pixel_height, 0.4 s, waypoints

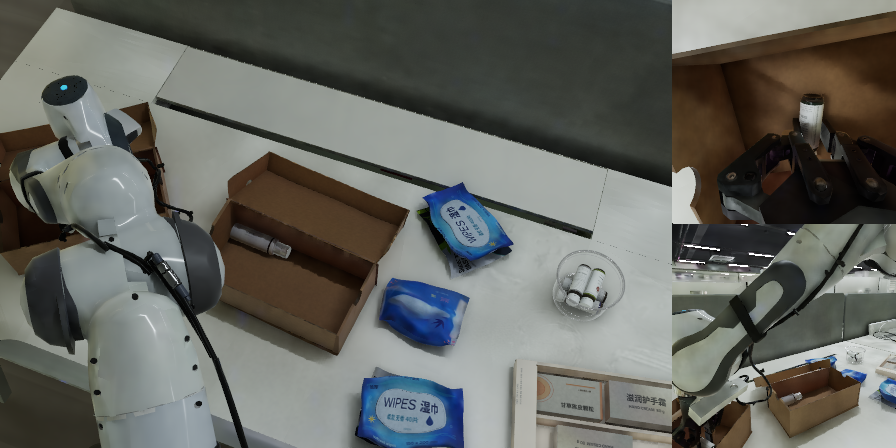R -413 1236 761, 0 100 0, -100 0 -9, 24. Camera 1253, 0 86 50, 100 0 0

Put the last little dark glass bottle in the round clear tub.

R110179113500500500476
